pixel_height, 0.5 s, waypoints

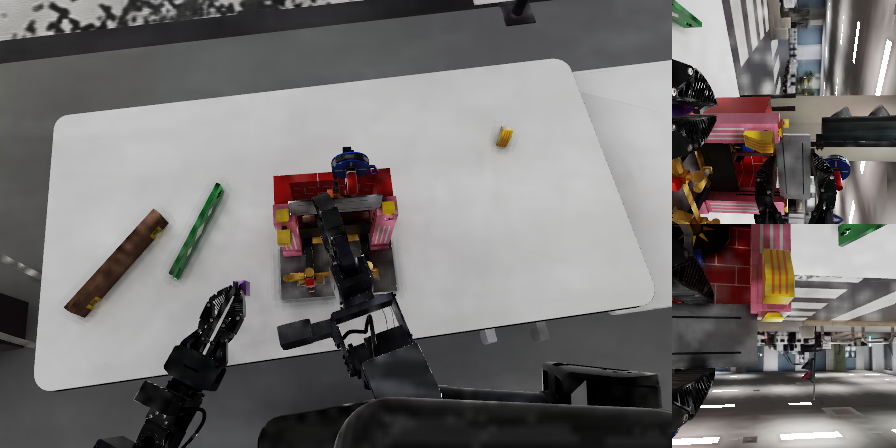R -22 712 299, -34 7 94, -2 -100 7, 57. L -171 788 175, 40 0 92, 92 2 -40, 8. Camera 925, 0 93 36, 100 0 0

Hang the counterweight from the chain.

R323220167499500501459 L234295137500500500492
